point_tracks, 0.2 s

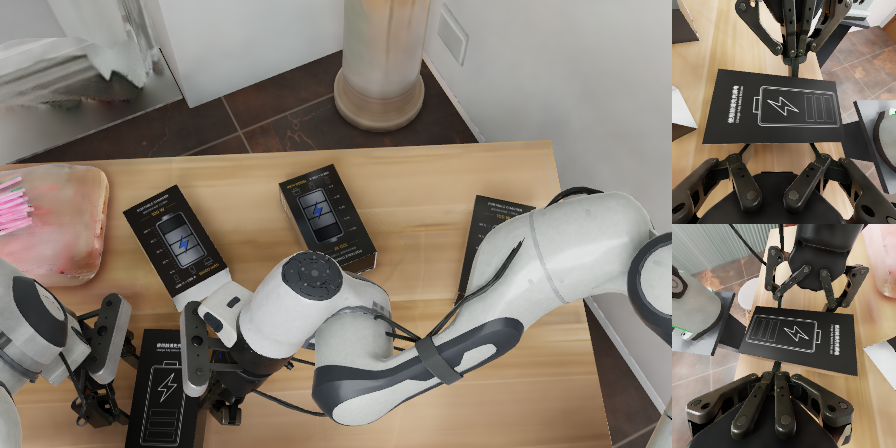R -182 258 1203, -45 55 70, -15 -82 56, 0. L -297 253 1243, 46 58 67, -6 77 -63, 87. Camera 1274, 0 -46 -89
0: (240.3, 366.7, 1.119)
1: (209.9, 409.6, 1.198)
2: (209.1, 396.5, 1.209)
10: (82.9, 355.8, 1.162)
11: (128.2, 427.9, 1.209)
12: (143.4, 362.8, 1.277)

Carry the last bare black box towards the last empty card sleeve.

0: (233.1, 366.7, 1.113)
1: (201.4, 411.3, 1.189)
2: (200.4, 398.2, 1.200)
10: (85.3, 361.6, 1.140)
11: (131.3, 436.1, 1.184)
12: (147.6, 369.7, 1.253)
